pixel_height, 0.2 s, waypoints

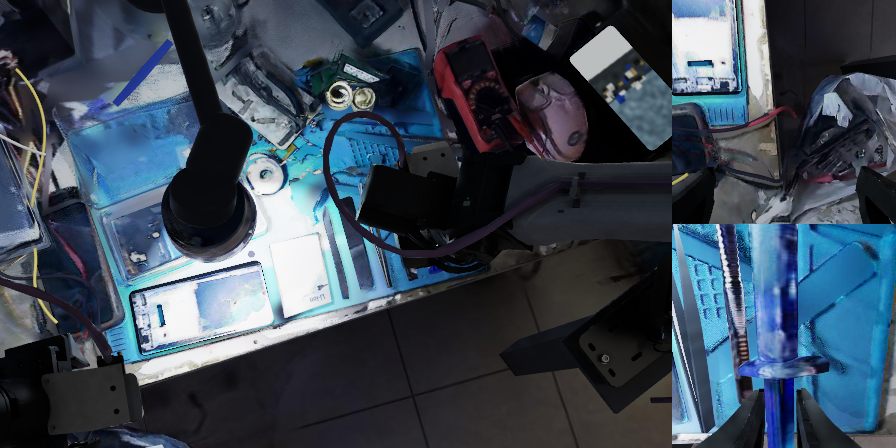R 109 831 184, -6 99 13, 98 4 21, 16. L -252 740 -5, 23 97 6, 22 1 -98, 71. Camera 875, 0 97 23, 100 0 0

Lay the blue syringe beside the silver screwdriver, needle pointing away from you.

R433236028504501497494 L082404134500500500499
